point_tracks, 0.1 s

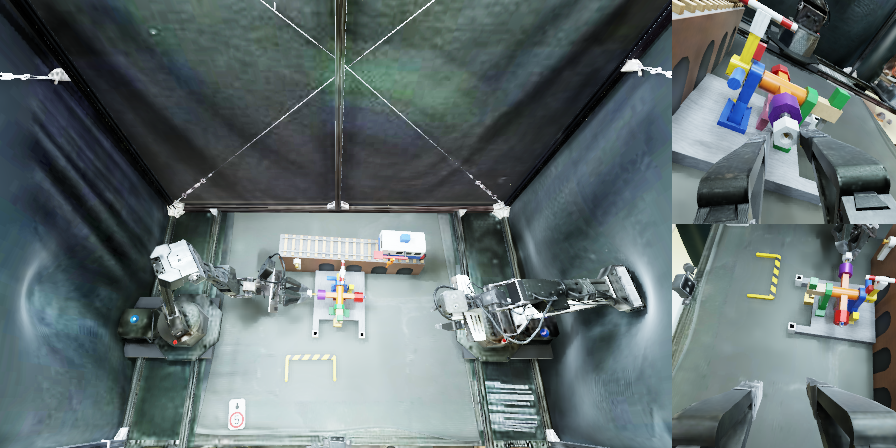R 250 231 931, -61 40 68, -12 -90 42, 33. L -91 213 1155, 99 7 8, 3 57 -82, 19. Camera 1228, 0 -44 -90
0: (479.2, 305.0, 0.849)
1: (439.6, 328.4, 0.920)
2: (434.5, 306.8, 0.942)
10: (266.8, 291.3, 1.145)
11: (306.0, 298.0, 1.139)
12: (306.5, 288.9, 1.171)

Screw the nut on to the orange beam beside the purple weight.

0: (473.9, 305.6, 0.853)
1: (435.6, 329.1, 0.925)
2: (430.7, 307.3, 0.948)
10: (268.1, 291.5, 1.145)
11: (307.3, 297.2, 1.143)
12: (307.6, 290.8, 1.166)
